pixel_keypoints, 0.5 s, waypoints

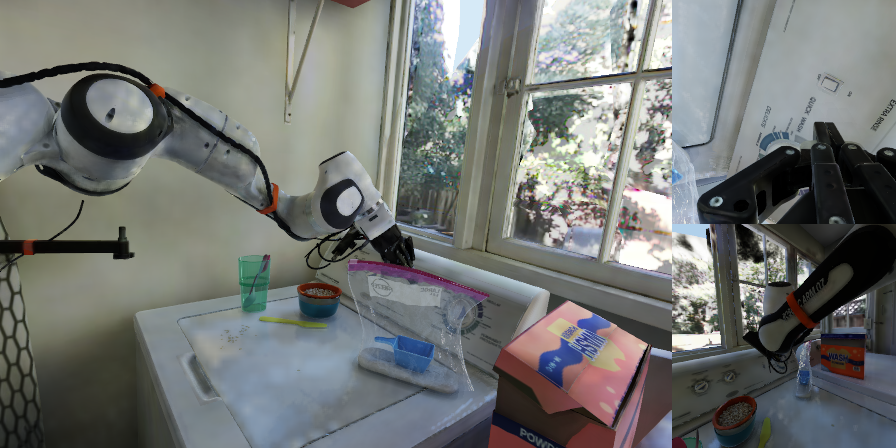R 183 129 860, 55 79 29, 51 -59 63, 0. Camera 414, 8 -98 -17

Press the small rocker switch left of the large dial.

R552523513577584511580576511
